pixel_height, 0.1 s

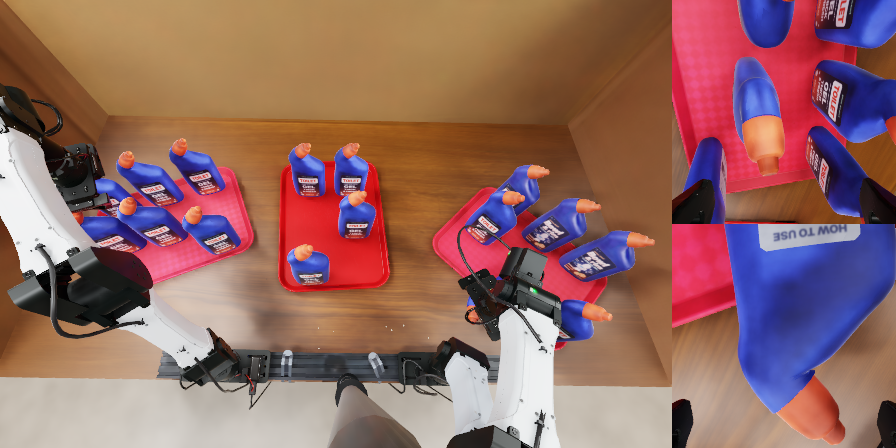R 348 719 128, 18 97 15, 40 6 -91, 90. L -468 532 321, -12 97 20, -36 -23 90, 72. Camera 811, 1 91 42, 100 -1 0

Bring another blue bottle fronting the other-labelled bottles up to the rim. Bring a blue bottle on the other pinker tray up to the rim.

R479304073498504500500 L101190280500500500501
